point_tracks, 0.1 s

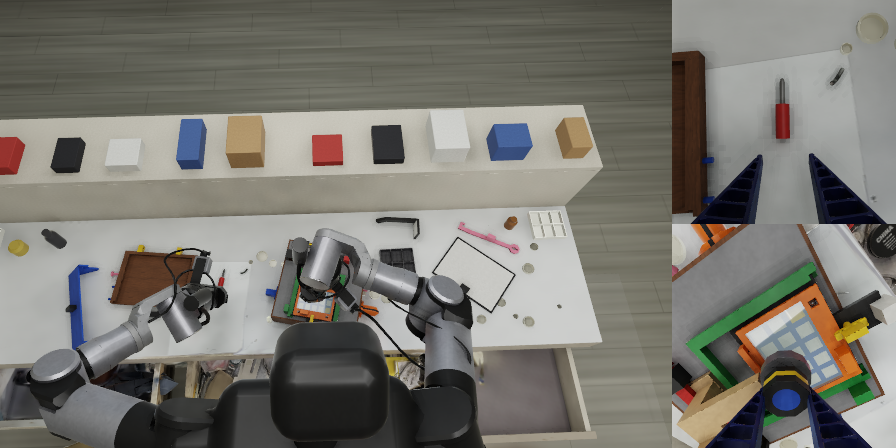R -49 181 1249, -2 42 91, -65 68 -33, 33. L -347 188 1322, 6 -8 99, 99 11 -5, 39. Camera 1341, 1 -42 -91
0: (316.8, 277.0, 1.140)
1: (324.2, 284.0, 1.258)
2: (311.2, 298.3, 1.240)
10: (200.1, 300.0, 1.203)
11: (225.0, 291.0, 1.321)
12: (204.8, 288.5, 1.324)

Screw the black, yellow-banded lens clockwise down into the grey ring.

0: (316.9, 277.6, 1.143)
1: (326.3, 287.9, 1.256)
2: (310.0, 295.6, 1.247)
10: (200.0, 300.0, 1.203)
11: (225.0, 291.0, 1.321)
12: (204.5, 288.5, 1.324)
